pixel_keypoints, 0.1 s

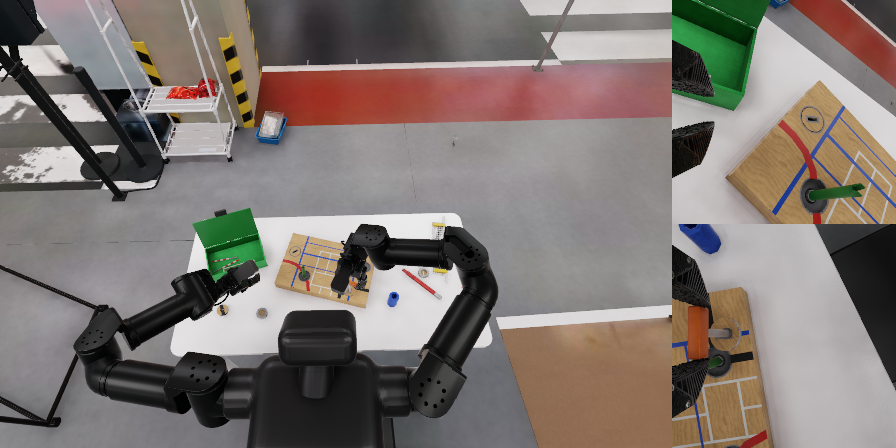R 51 212 1252, -1 57 82, -91 -34 23, 50. L -310 181 1337, 27 -12 96, 57 82 -6, 25. Camera 1327, -1 -55 -84

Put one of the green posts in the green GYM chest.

R512577495514602500506598492 L407588499429582497420564498
